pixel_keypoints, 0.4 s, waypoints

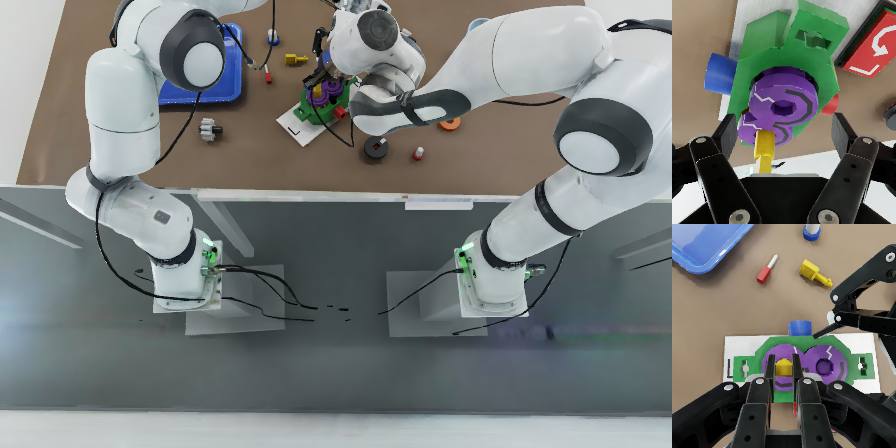R -46 -357 1019, -35 -8 93, 75 -62 23, 17. L -6 -380 1075, -26 70 67, 89 44 -12, 76. Camera 1001, 1 -31 -95

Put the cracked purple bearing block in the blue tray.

R498264500479287502484280498 L507224513511301514481281513
